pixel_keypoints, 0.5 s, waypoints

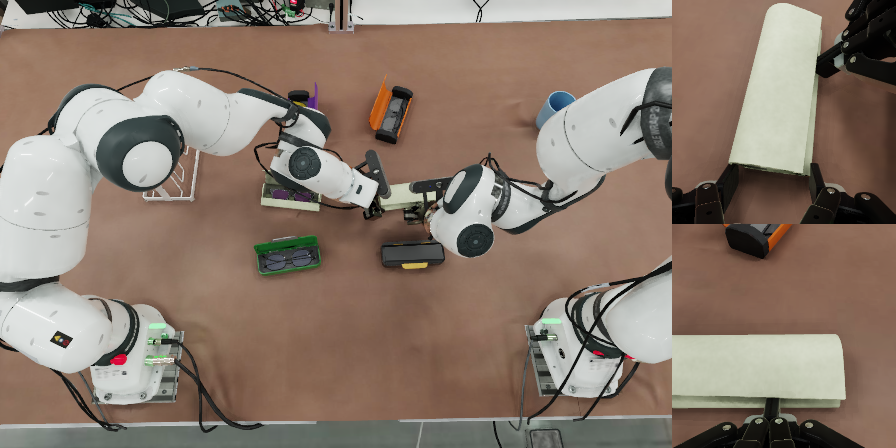R 225 -49 1083, -10 -24 97, 99 -14 6, 0. L 114 -63 1102, 52 17 84, 25 91 -34, 63. Camera 1024, -1 -35 -94

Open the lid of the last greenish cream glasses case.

R599457476581445479588443479 L520451500545485500538449498
